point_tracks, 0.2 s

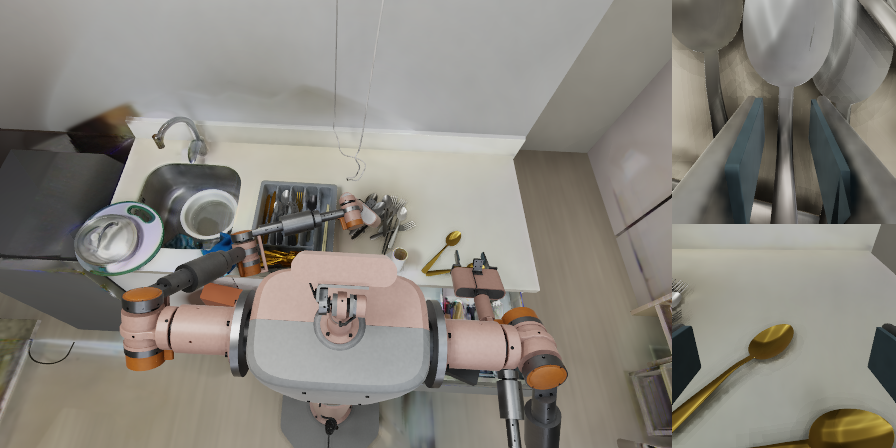R 437 104 1298, 6 -65 76, 100 6 -3, 78. L 120 -30 1476, 30 14 94, 72 62 -32, 20. Camera 1293, 2 -49 -87
0: (477.3, 283.9, 1.207)
1: (454.6, 254.9, 1.300)
2: (484.8, 256.8, 1.297)
10: (360.6, 210.3, 1.362)
11: (372.4, 219.3, 1.469)
12: (364.3, 212.6, 1.482)

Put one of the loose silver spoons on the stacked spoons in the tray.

0: (477.7, 284.2, 1.209)
1: (455.0, 255.2, 1.302)
2: (485.2, 257.1, 1.299)
10: (361.2, 209.9, 1.361)
11: (374.0, 220.1, 1.466)
12: (363.6, 211.7, 1.483)
